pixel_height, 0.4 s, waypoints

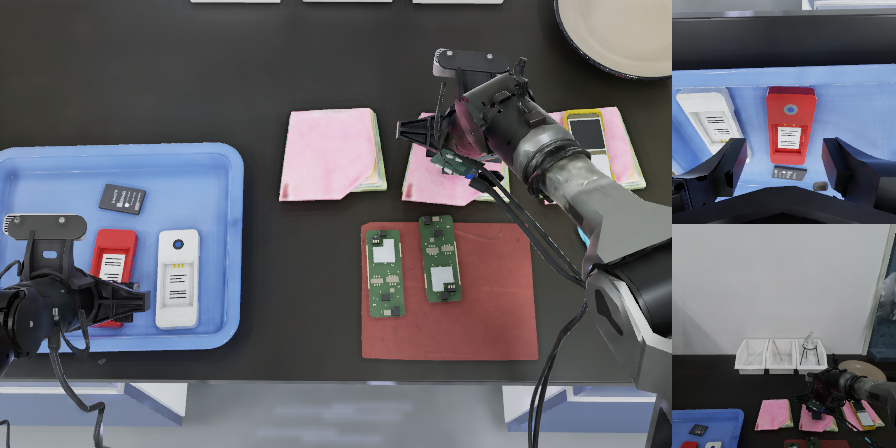R 146 812 437, -1 94 34, -100 -3 8, 33. L -279 788 239, 5 91 41, -100 4 3, 65. Camera 854, -1 93 38, 100 1 0

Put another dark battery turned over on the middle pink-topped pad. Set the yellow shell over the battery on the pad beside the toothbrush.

R462131060508497498467 L094293051496503505501
